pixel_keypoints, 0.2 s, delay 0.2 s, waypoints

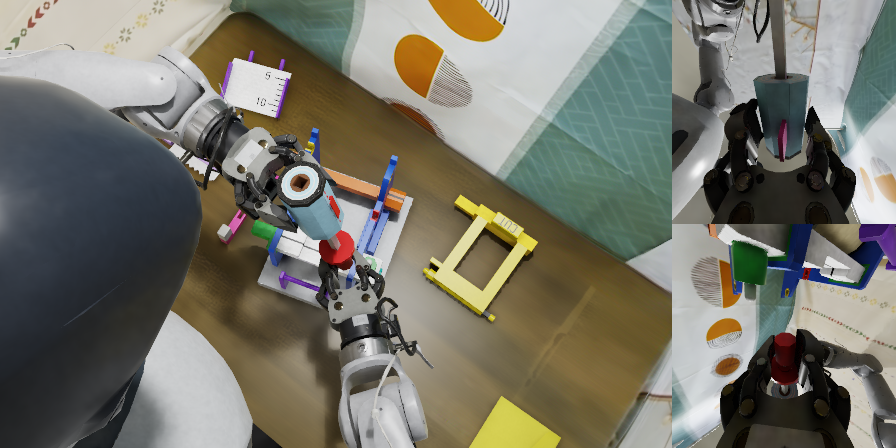R 8 42 964, -21 -84 51, -95 30 10, 26. L -30 -27 802, 78 59 -21, 62 -76 18, 59. Camera 1105, 0 -33 -94

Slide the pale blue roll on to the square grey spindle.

R523652494509535492496541489 L409410539491472540472507549
